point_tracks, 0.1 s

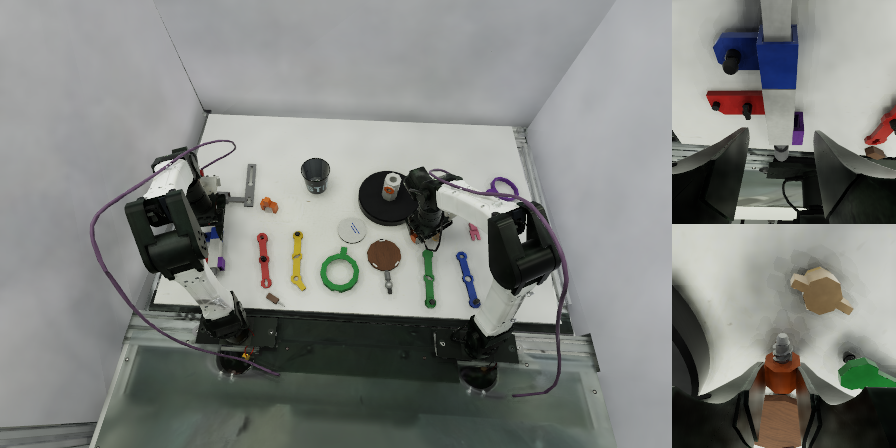R 237 35 999, 20 36 91, 51 76 -40, 25. L -348 31 954, 1 53 85, 99 -9 4, 53. Camera 930, 0 -47 -88
0: (418.5, 221.1, 0.890)
1: (412.9, 230.1, 1.009)
2: (422.3, 242.2, 0.990)
10: (194.9, 210.6, 0.853)
11: (223.7, 233.8, 0.956)
12: (197.2, 236.3, 0.953)

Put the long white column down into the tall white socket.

0: (418.1, 222.2, 0.901)
1: (416.4, 234.3, 1.014)
2: (420.4, 239.6, 1.006)
10: (195.0, 210.7, 0.853)
11: (223.6, 233.9, 0.956)
12: (197.4, 236.4, 0.953)
